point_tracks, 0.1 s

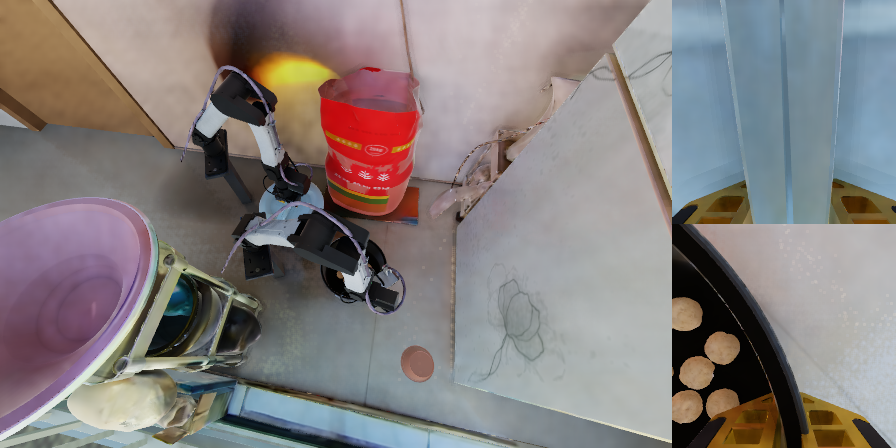R 135 233 930, 32 23 92, 59 71 -39, 5. L -183 -86 1073, 3 43 90, 92 34 -19, 26. Camera 1050, -5 -44 -90
0: (367.2, 290.9, 0.820)
1: (372.4, 288.2, 0.935)
2: (376.9, 293.9, 0.925)
10: (284.4, 185.7, 0.965)
11: (295.6, 204.4, 1.068)
12: (285.3, 200.7, 1.077)

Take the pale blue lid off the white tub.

0: (367.1, 291.0, 0.820)
1: (372.7, 288.7, 0.934)
2: (376.4, 293.4, 0.926)
10: (283.8, 185.4, 0.965)
11: (292.1, 203.1, 1.071)
12: (287.7, 201.5, 1.075)
